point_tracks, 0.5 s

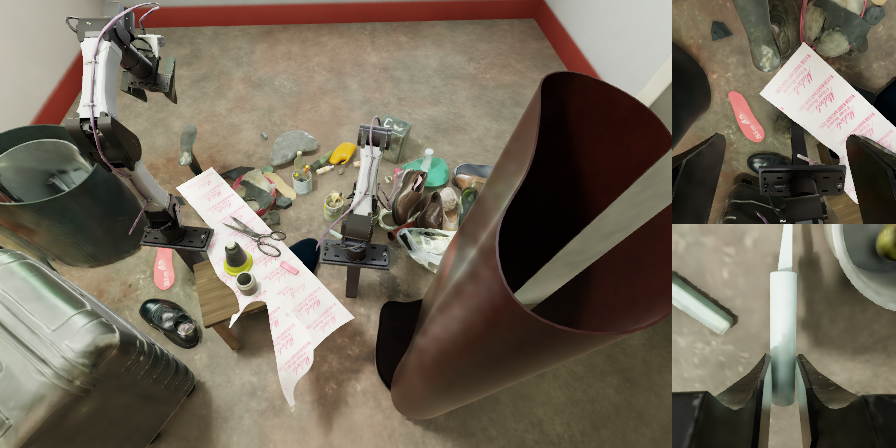R 82 17 1417, -15 21 97, 99 -2 15, 17. L -507 -363 1014, 6 9 99, 99 10 -7, 87. Camera 1264, 0 -55 -84
0: (363.0, 221.8, 1.301)
1: (352.0, 228.5, 1.414)
2: (360.9, 228.2, 1.420)
10: (132.6, 76.2, 0.895)
11: (177.1, 98.6, 1.010)
12: (141.5, 96.0, 1.018)

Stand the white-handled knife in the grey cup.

0: (359.8, 207.9, 1.266)
1: (353.0, 223.7, 1.370)
2: (358.0, 223.2, 1.373)
10: (132.6, 76.2, 0.894)
11: (177.2, 98.6, 1.010)
12: (141.5, 96.0, 1.018)
